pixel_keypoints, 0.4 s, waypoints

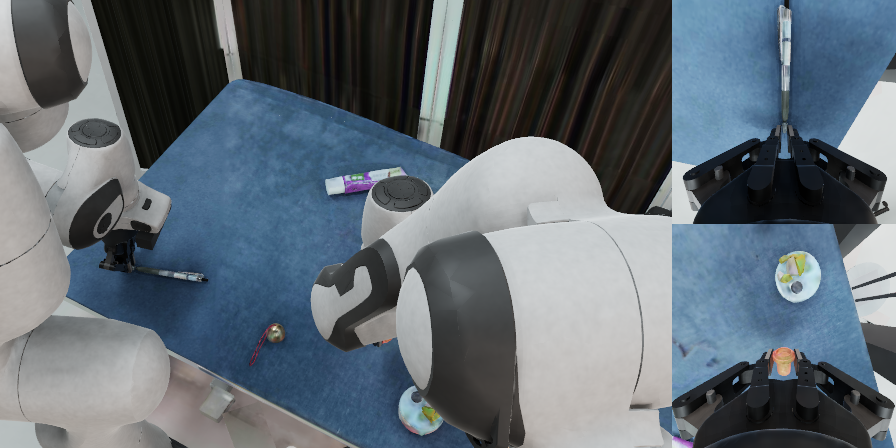R 77 165 1020, 0 62 79, -78 50 -38, 28. L -372 66 1164, -12 59 80, -18 78 -60, 9. Camera 986, 0 -61 -79

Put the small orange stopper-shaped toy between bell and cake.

R519633485522686482512697492 L282496500290562502294549498
